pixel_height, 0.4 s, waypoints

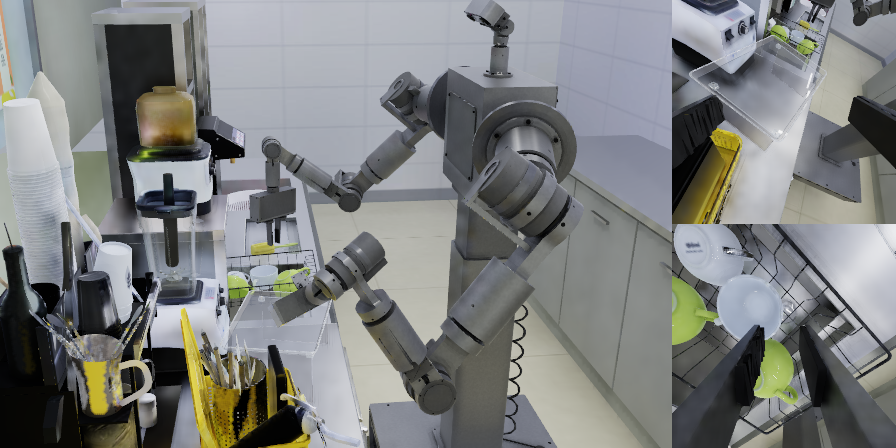R -203 856 2186, -1 100 -5, 66 5 75, 25. L -68 666 1347, -18 52 83, 86 -32 39, 96. Camera 1192, 0 34 94, 100 0 0

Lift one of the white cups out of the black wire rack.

R273268240499494499499 L304303526500500500501
